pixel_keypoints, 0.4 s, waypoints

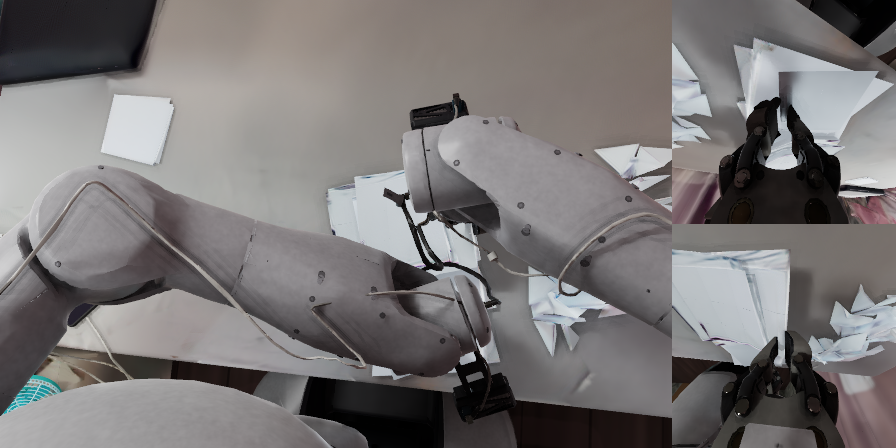R 170 -13 753, 22 16 96, 97 -17 -20, 9. L 154 137 800, 26 16 95, -91 37 18, 8. Camera 856, -23 -16 -96

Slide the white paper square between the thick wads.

R628457500621487499637484501 L624657487625656488638653488
